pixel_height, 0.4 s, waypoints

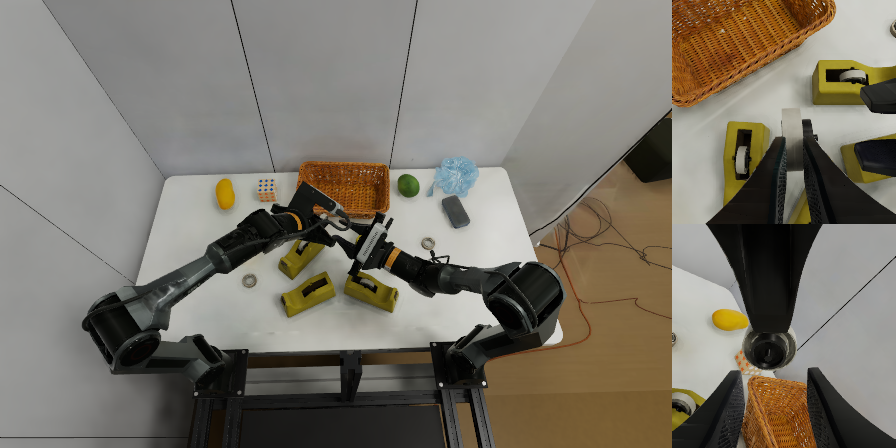R 0 726 421, -82 3 57, 40 -67 62, 34. L -55 708 435, 36 76 54, 83 1 -56, 10. Camera 974, -1 86 52, 100 2 0

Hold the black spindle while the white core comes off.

R328225245500501500499 L318222267500500500490
